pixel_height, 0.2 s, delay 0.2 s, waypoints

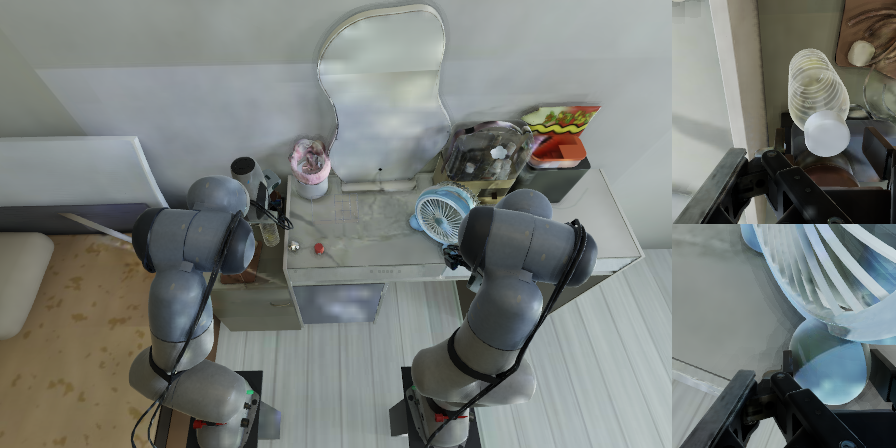R 402 1185 583, -28 72 63, 92 1 40, 59. L -268 1162 725, 0 99 14, -100 0 0, 63. Camera 1369, -1 86 51, 100 1 0

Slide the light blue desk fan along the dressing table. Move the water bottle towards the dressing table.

R439255192499521499460 L268208252496489498502
